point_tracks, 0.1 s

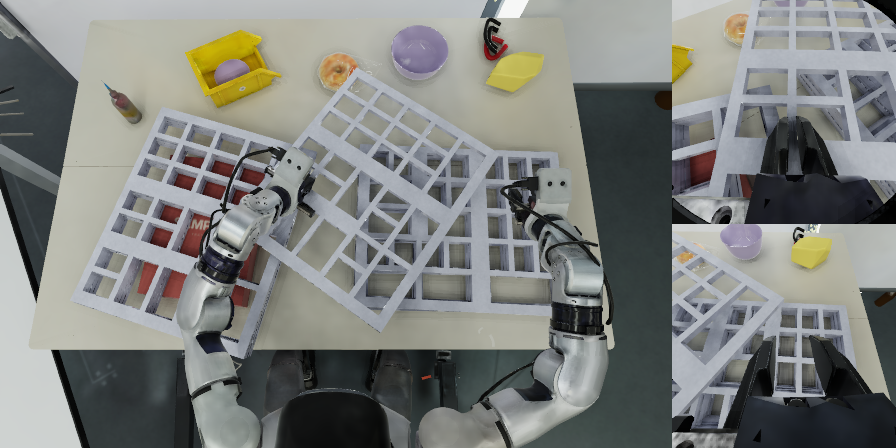R 336 -59 752, -1 -59 81, 100 -2 0, 35. L -52 -88 809, 45 -41 79, 81 56 -17, 8. Camera 880, -1 -26 -97
0: (550.4, 231.1, 0.655)
1: (506.9, 191.7, 0.753)
2: (537.1, 191.0, 0.752)
10: (273.9, 201.8, 0.714)
11: (314.9, 182.9, 0.807)
12: (303.3, 175.0, 0.812)

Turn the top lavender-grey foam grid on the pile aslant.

0: (539.0, 229.4, 0.659)
1: (497.2, 190.2, 0.756)
2: (527.5, 189.6, 0.756)
10: (251.6, 201.1, 0.708)
11: (293.0, 177.9, 0.799)
12: (284.5, 172.6, 0.802)
